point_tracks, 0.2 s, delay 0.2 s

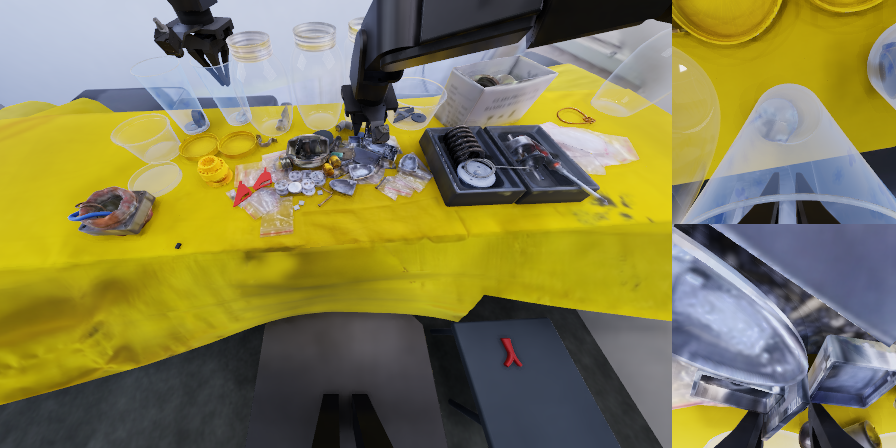R 60 -221 446, -5 27 96, -99 14 -9, 24. L -251 -323 419, 0 49 87, -99 -14 8, 9. Base. Camera 289, -1 -50 -87
0: (373.7, 80.0, 0.331)
1: (370.4, 130.1, 0.448)
2: (352.3, 131.9, 0.444)
10: (186.4, -4.0, 0.315)
11: (217.6, 78.8, 0.420)
12: (229.8, 79.8, 0.418)
base: (0.000, 0.000, 0.000)

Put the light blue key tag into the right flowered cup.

0: (373.7, 79.9, 0.331)
1: (369.3, 130.2, 0.448)
2: (353.5, 131.8, 0.444)
10: (186.1, -4.0, 0.315)
11: (217.0, 79.3, 0.419)
12: (229.2, 80.3, 0.417)
